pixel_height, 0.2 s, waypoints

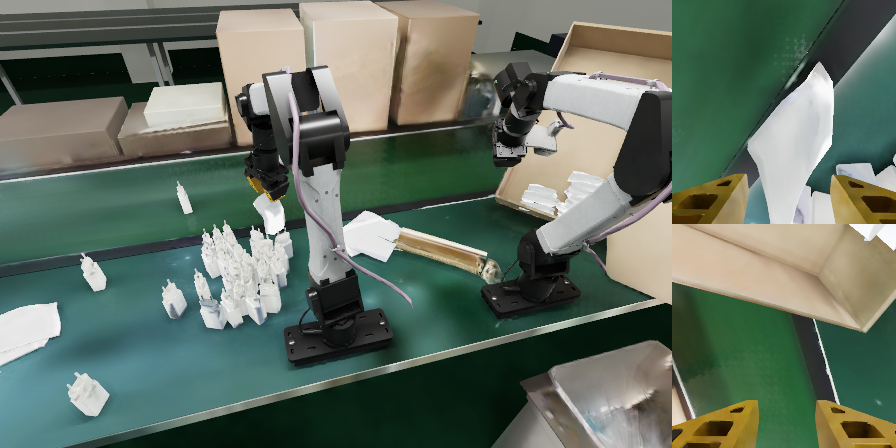R 406 426 764, 19 83 52, -9 54 -84, 27. L -167 497 703, -12 99 8, 73 14 -67, 39. Camera 613, 0 65 76, 100 0 0

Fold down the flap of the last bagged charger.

R485147202494483501501 L268196111500498499478
